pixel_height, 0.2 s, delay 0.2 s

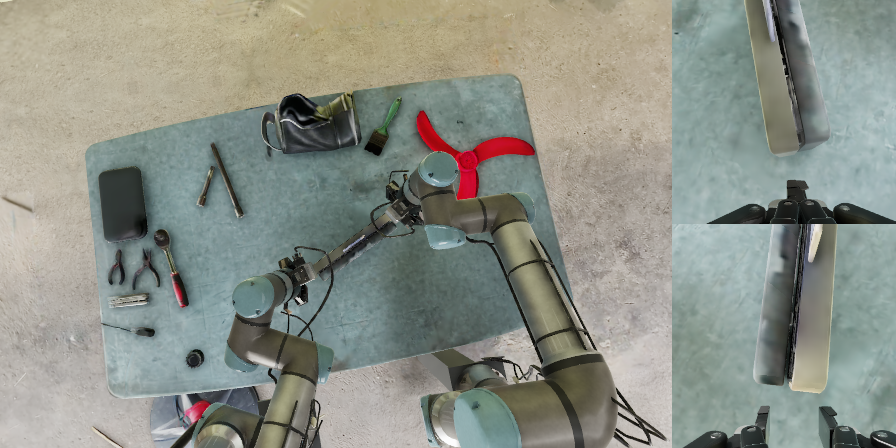R 172 1113 181, -13 98 -13, -66 1 75, 41. L -91 1101 0, 24 96 12, 43 0 -90, 0. Camera 1233, 0 99 13, 100 0 0

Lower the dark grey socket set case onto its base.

R398217123514513485546 L296285157
